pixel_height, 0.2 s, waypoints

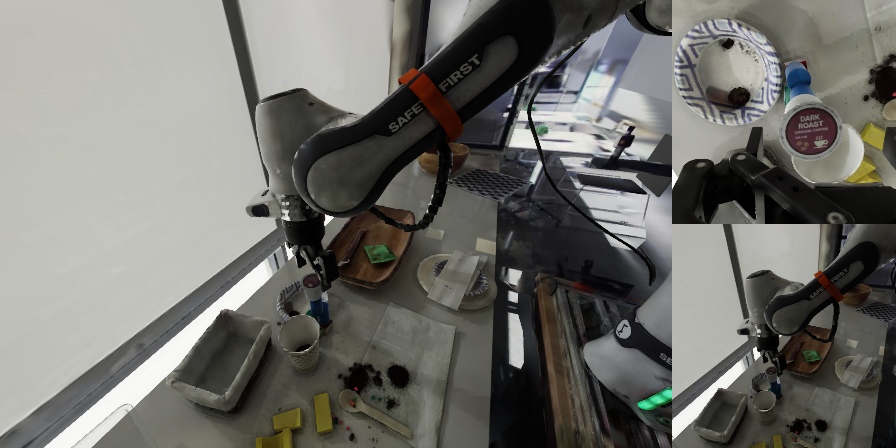R -69 370 352, 1 100 0, 63 -1 -78, 88. Camera 579, -3 56 83, 100 6 0

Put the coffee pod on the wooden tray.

R312279200500500502500
